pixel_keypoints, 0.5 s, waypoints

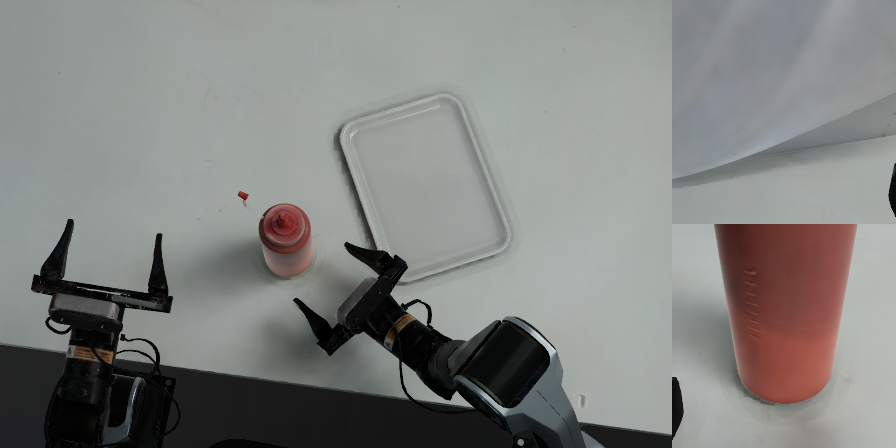R -12 76 1406, -70 -50 51, 66 -73 19, 100. L -271 18 1219, 14 -96 23, 98 17 13, 100. Camera 1434, 0 -27 -96

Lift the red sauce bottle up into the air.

R552649499462625497518531497
